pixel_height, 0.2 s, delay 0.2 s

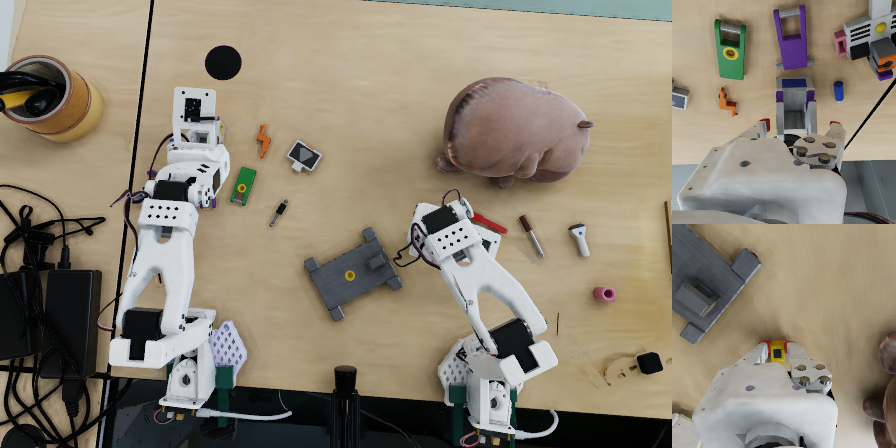R 125 655 66, 7 100 -1, 32 -1 95, 13. L -175 615 177, 2 83 56, -100 -3 7, 53. Camera 669, 0 99 12, 100 0 0

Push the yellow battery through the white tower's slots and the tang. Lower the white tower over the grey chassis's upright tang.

R426232013500501500493 L205149053500500500472
